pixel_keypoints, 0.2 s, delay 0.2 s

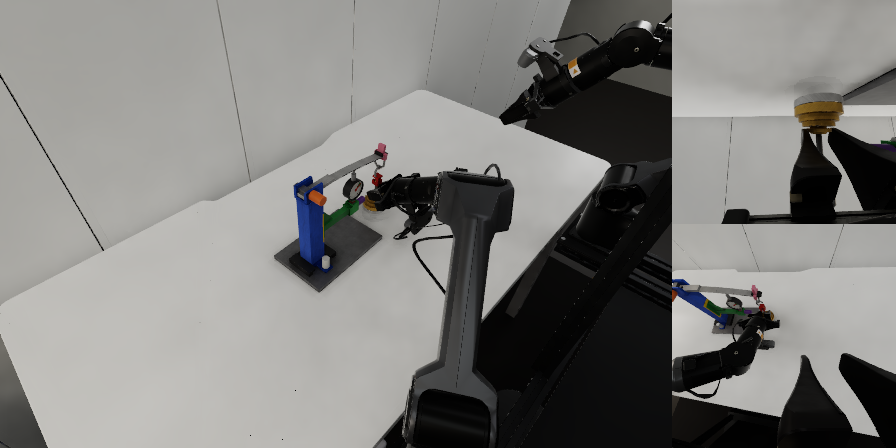R 348 -220 814, -56 31 77, 60 -48 64, 37. L 98 -76 971, -62 -5 78, -69 52 -51, 28. Camera 686, 0 -72 -69

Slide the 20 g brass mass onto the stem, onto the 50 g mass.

R732284500668344498678329503 L580453500536460503547448499
